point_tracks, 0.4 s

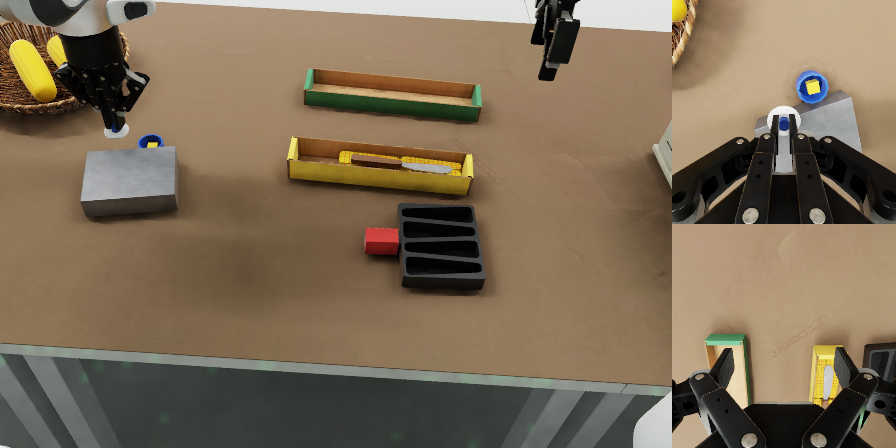R 295 -233 954, -4 67 74, -9 74 -67, 87. L -326 -153 974, -3 65 76, 98 18 -12, 12. Camera 721, 4 -66 -75
0: (565.4, -16.7, 0.865)
1: (536.6, 41.1, 0.990)
2: (545.5, 83.9, 0.918)
10: (94.1, 50.3, 0.883)
11: (124.6, 121.6, 0.972)
12: (103.9, 118.0, 0.976)

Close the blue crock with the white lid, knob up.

0: (565.4, -16.7, 0.865)
1: (536.7, 41.0, 0.990)
2: (545.5, 83.9, 0.918)
10: (123.4, 36.5, 0.893)
11: (146.4, 107.2, 0.984)
12: (132.6, 107.5, 0.982)
